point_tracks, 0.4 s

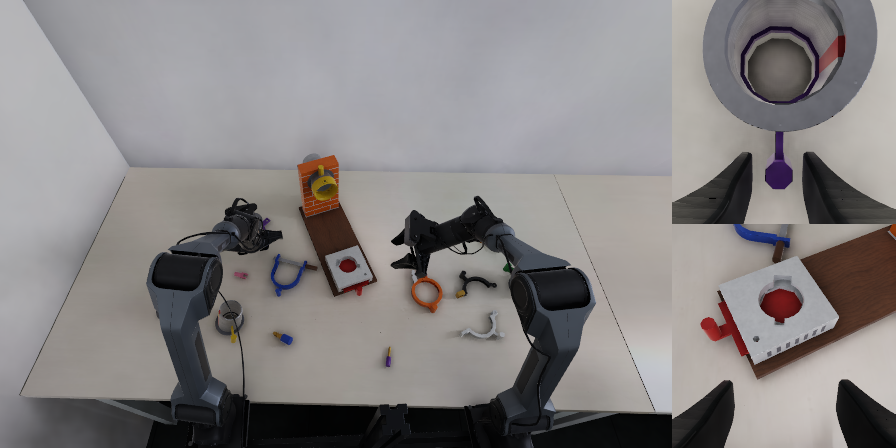R 152 72 942, -69 34 64, 11 -82 56, 60. L -225 63 1046, -8 28 96, 97 -21 14, 28. Camera 929, 0 -57 -82
0: (438.2, 237.8, 0.865)
1: (396.4, 267.3, 0.919)
2: (397.1, 239.4, 0.964)
10: (248.5, 236.0, 0.931)
11: (263.5, 244.9, 1.049)
12: (246.1, 248.7, 1.043)

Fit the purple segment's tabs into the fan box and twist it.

0: (438.1, 237.8, 0.865)
1: (396.3, 267.4, 0.919)
2: (397.1, 239.4, 0.964)
10: (248.6, 235.4, 0.933)
11: (263.3, 243.3, 1.051)
12: (246.2, 246.9, 1.045)
